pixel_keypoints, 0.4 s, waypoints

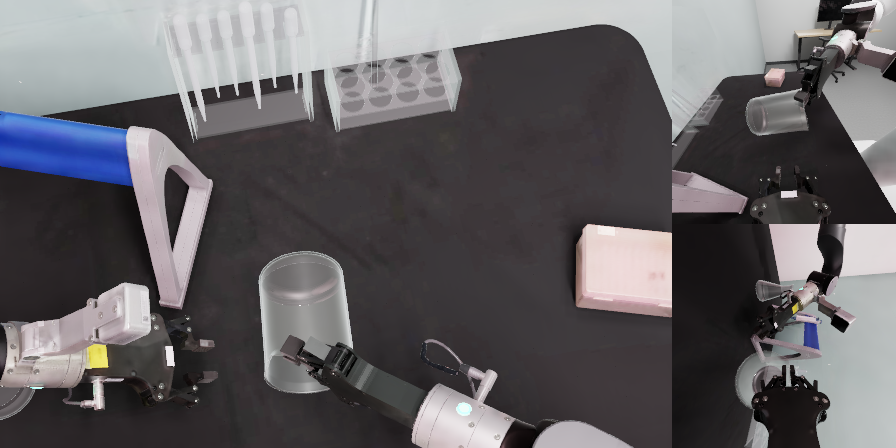R -37 120 849, -86 -35 38, -17 -51 -84, 7. L -141 142 937, 77 12 62, 16 91 -37, 26. Camera 1002, 0 -41 -91

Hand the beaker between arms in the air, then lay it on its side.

R577824533472744529465738535 L256698500367739499362668501
